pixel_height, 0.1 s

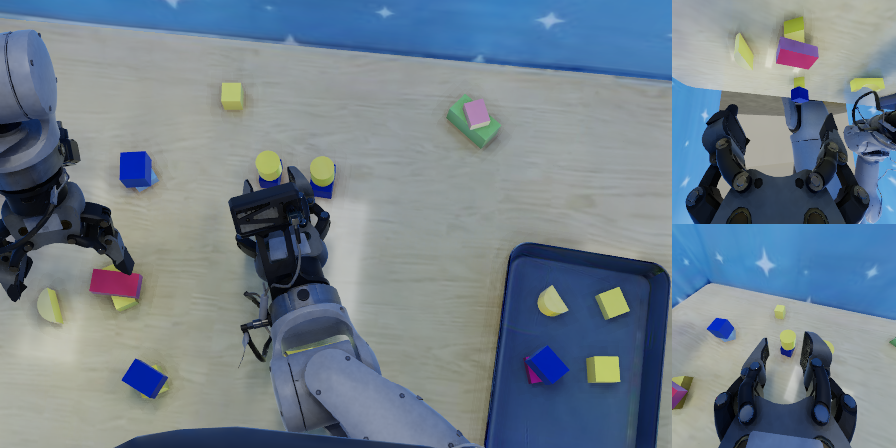R -74 928 268, -27 25 93, 96 3 27, 45. L -275 899 154, 11 82 -56, 98 0 18, 101. Camera 1020, 0 97 23, 100 0 0

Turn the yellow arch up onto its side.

R295192109490472493501 L076277121500500500501
